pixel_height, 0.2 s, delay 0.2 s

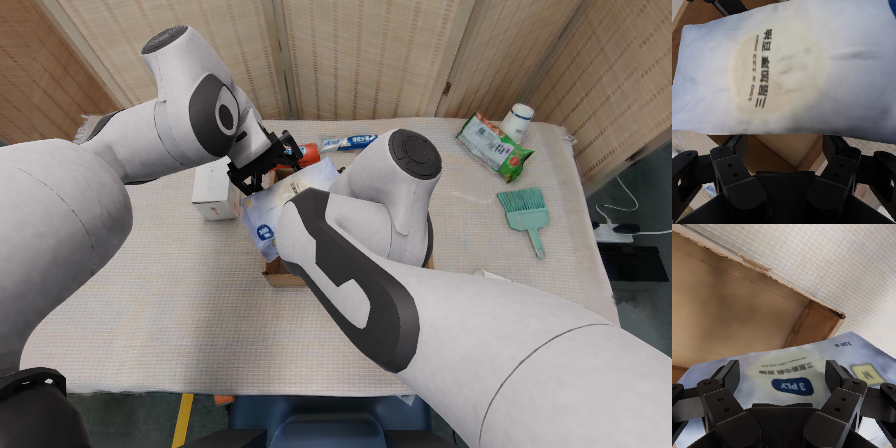R -30 638 271, -36 92 12, -84 -28 -46, 76. L -109 633 368, 33 94 -10, -81 23 -54, 68. Camera 852, 0 92 40, 100 0 0

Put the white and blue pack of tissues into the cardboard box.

R351215216504506501501 L321181214497503497501
